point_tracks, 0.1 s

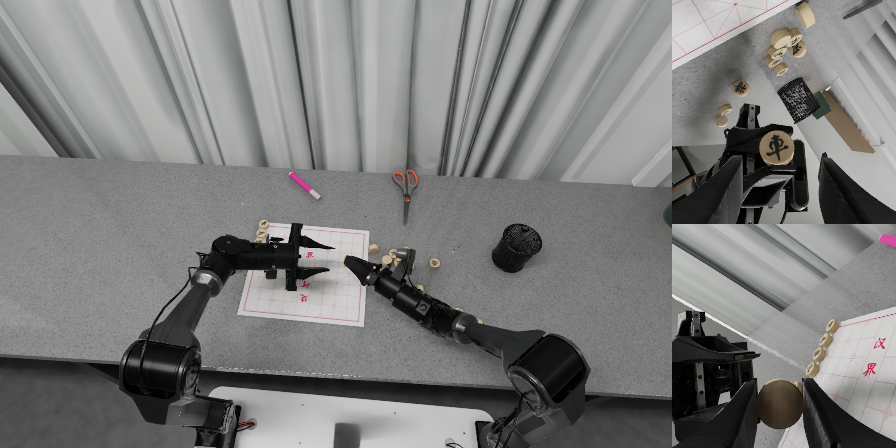R 37 85 882, -81 -48 33, 31 11 94, 25. L -28 76 871, 89 9 45, 9 -100 1, 41. Camera 905, 0 -57 -82
0: (398.6, 290.0, 0.843)
1: (349.7, 261.4, 0.861)
2: (355.2, 261.8, 0.903)
10: (271.7, 255.5, 0.818)
11: (324.9, 244.7, 0.872)
12: (322.3, 271.9, 0.871)

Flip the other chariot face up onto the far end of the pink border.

0: (399.1, 290.6, 0.840)
1: (350.8, 260.9, 0.853)
2: (354.2, 261.0, 0.889)
10: (275.1, 255.9, 0.818)
11: (329.6, 245.6, 0.864)
12: (327.2, 273.3, 0.861)
